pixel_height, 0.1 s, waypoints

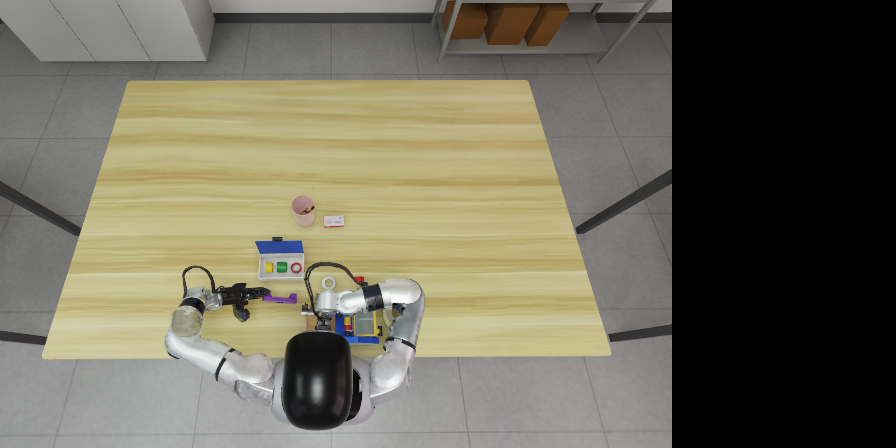R -35 985 162, -10 99 3, 99 10 -3, 84. L -203 1012 225, 84 49 22, 51 -86 -1, 12. Camera 1101, 0 92 40, 100 0 0

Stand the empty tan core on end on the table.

R322312114504494494500 L266292089499500499493
